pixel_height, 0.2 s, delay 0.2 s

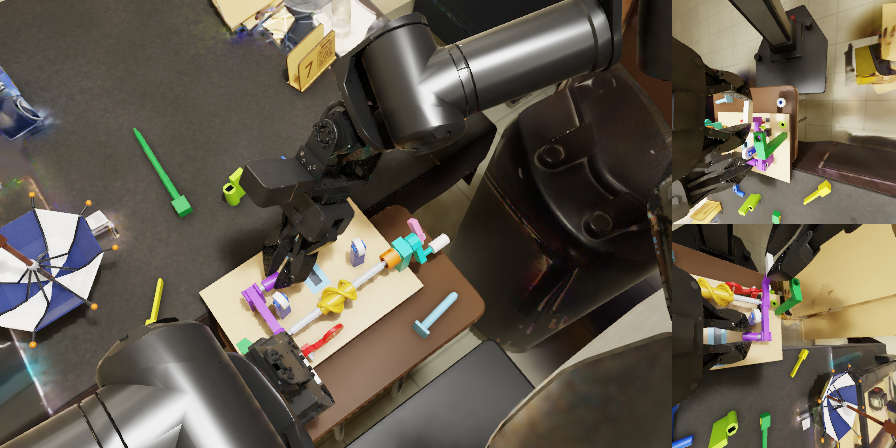R -85 726 256, -43 81 -40, -59 8 80, 15. L -36 689 121, 16 95 26, -58 -12 80, 43. Camera 787, 0 91 42, 100 0 0

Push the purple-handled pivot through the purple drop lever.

R270282062501499498485 L307371098500500500457
